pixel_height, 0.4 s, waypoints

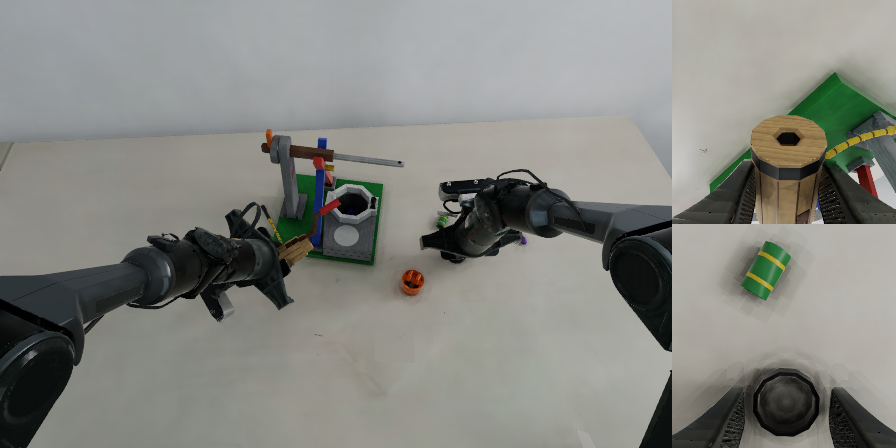R 222 694 416, -2 96 27, 100 0 8, 48. L -92 633 366, 32 81 50, -52 -29 80, 35. Camera 714, 0 83 56, 100 0 0

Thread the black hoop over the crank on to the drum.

R458250015500500500501 L279257081500500501488
